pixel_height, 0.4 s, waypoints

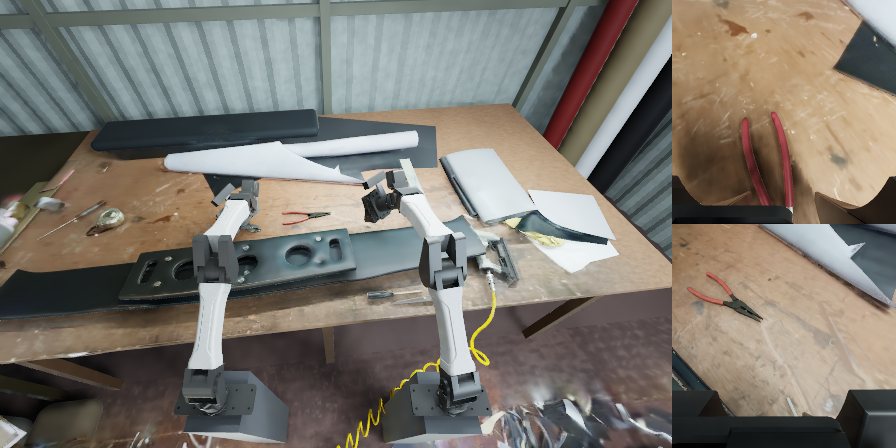R 125 798 684, -54 70 46, 71 8 70, 38. L -389 858 702, -66 66 35, 43 -4 90, 65. Camera 872, 0 77 63, 100 0 0

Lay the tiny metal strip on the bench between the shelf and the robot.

R371218067500504497502 L239226009498500500499
